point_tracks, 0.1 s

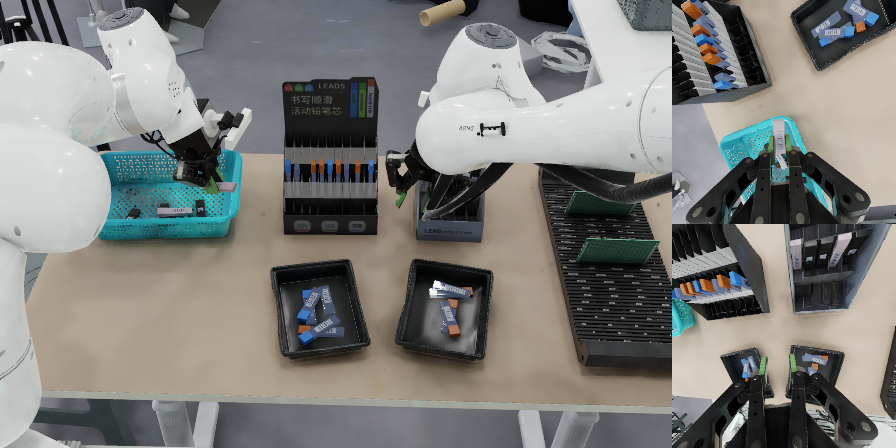R 126 -38 1247, -22 59 78, 97 22 10, 32. L -212 -72 1318, 26 64 73, -28 77 -57, 15. Camera 968, 0 -74 -68
0: (436.9, 151.9, 1.154)
1: (398.0, 197.3, 1.245)
2: (428.8, 204.6, 1.250)
10: (185.3, 132.0, 1.230)
11: (209.5, 189.9, 1.307)
12: (217.0, 174.9, 1.328)

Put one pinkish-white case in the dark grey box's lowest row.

0: (419.8, 142.2, 1.160)
1: (380.7, 189.2, 1.247)
2: (411.3, 199.0, 1.250)
10: (199.2, 136.7, 1.220)
11: (227.4, 189.5, 1.304)
12: (230.8, 180.6, 1.315)
